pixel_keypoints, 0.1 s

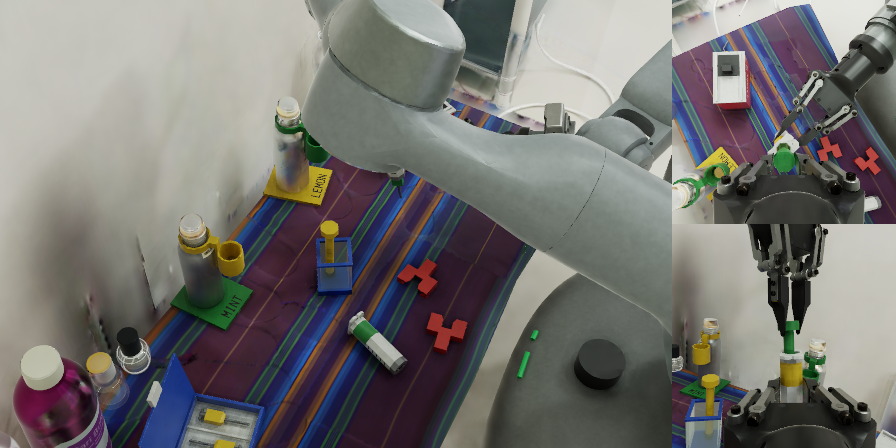R 78 -103 1235, -97 -4 25, 17 -85 50, 25. L 65 -139 1180, 18 53 83, 56 63 -53, 24. Camera 1068, 0 -62 -78

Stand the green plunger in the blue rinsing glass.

R641393500554399505556381495 L534249495552347501543334490
